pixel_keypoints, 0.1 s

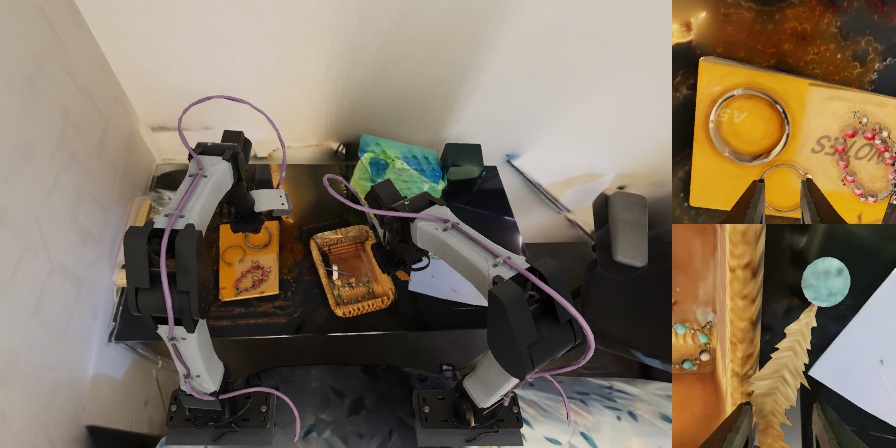R 131 86 870, 4 41 91, 92 -37 12, 27. L -183 5 889, 12 48 87, 28 82 -49, 16. Camera 893, 1 -52 -86

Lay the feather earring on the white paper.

R589529481573561485581554484 L402461500421511502418496498
